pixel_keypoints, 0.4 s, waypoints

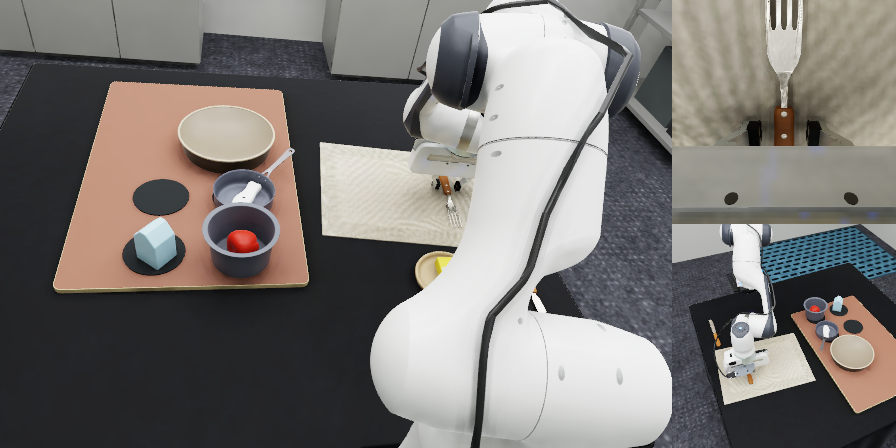R 249 -88 1170, -14 71 69, -99 -8 -13, 38. Camera 727, 15 -71 -69

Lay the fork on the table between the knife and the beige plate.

R628372496616438495607437499
